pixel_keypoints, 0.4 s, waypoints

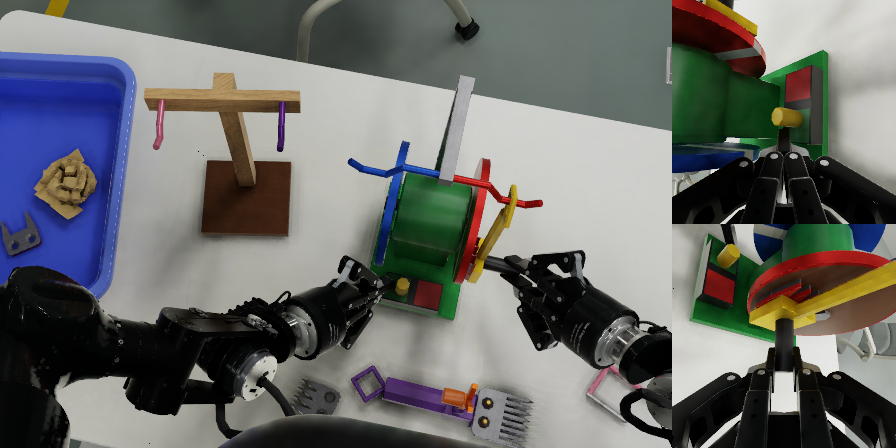R 220 56 977, -51 -44 74, 16 -89 -42, 18. L 62 78 1024, 66 -28 70, -11 88 46, 0. Camera 1034, 0 -36 -93

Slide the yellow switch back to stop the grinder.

R747646501673580497677559504 L494643497555603497557584497
